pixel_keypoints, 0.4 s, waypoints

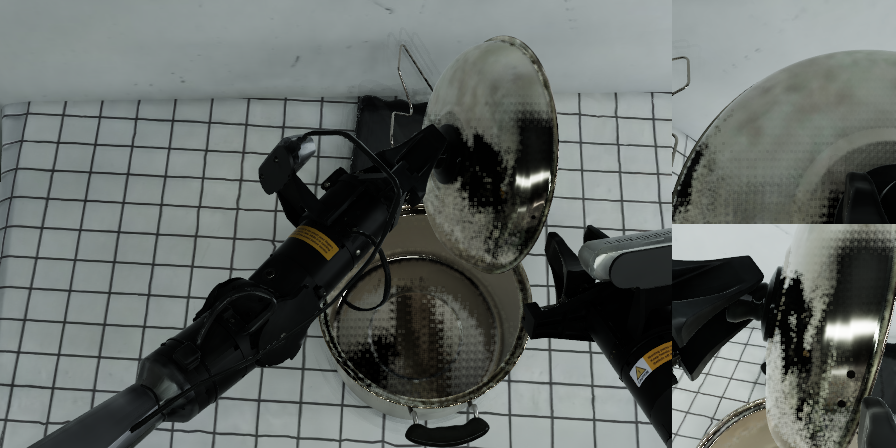R 192 18 765, -26 -60 76, 96 -15 22, 26. L 74 -67 849, 63 -65 41, 34 -25 -91, 36. Camera 1085, 0 -38 -92

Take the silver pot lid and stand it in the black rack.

R801662502700522504747510504 L499526516577374532571388494
